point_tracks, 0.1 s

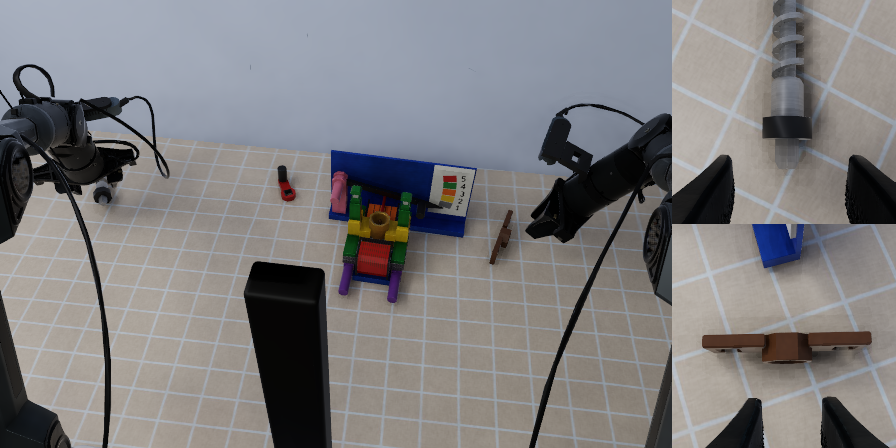R 302 -3 946, -45 42 79, 43 -67 61, 27. L -382 -66 1005, -13 28 95, 95 -23 20, 47. Camera 766, 0 -67 -74
0: (600.7, 184.1, 0.851)
1: (534.6, 232.9, 0.931)
2: (541.9, 211.8, 0.960)
10: (76.2, 153.1, 0.891)
11: (116.9, 177.9, 1.012)
12: (73.8, 187.1, 0.998)

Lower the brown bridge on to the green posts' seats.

0: (590.2, 190.6, 0.866)
1: (524.5, 242.0, 0.941)
2: (534.7, 213.6, 0.980)
10: (76.3, 152.8, 0.890)
11: (117.2, 177.7, 1.011)
12: (73.1, 186.9, 0.997)
